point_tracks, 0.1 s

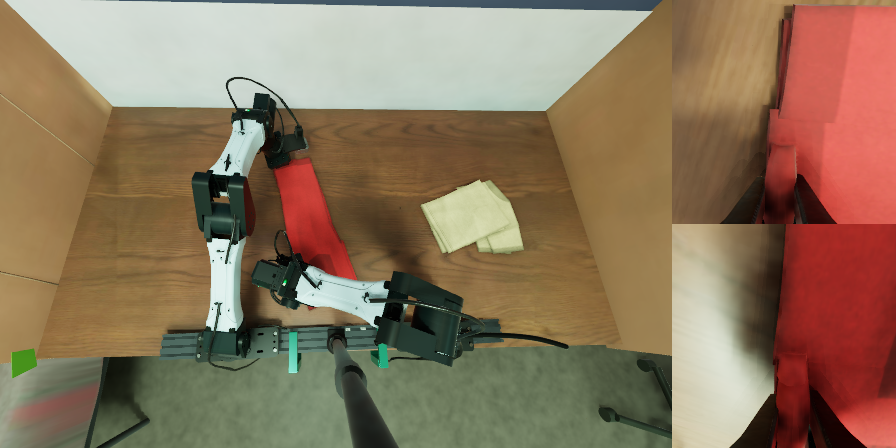R -87 185 742, -7 34 94, 93 -33 18, 12. L -165 -204 867, 17 15 97, 32 93 -20, 12. Camera 785, 4 -32 -95
0: (302.3, 285.4, 0.629)
1: (299.0, 292.8, 0.739)
2: (310.0, 288.5, 0.745)
10: (269.6, 145.0, 0.751)
11: (286.4, 165.5, 0.864)
12: (283.7, 156.9, 0.871)

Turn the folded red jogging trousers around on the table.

0: (309.8, 276.4, 0.628)
1: (307.8, 285.0, 0.738)
2: (314.2, 281.4, 0.742)
10: (254.5, 145.3, 0.739)
11: (272.1, 163.3, 0.855)
12: (269.6, 158.1, 0.859)
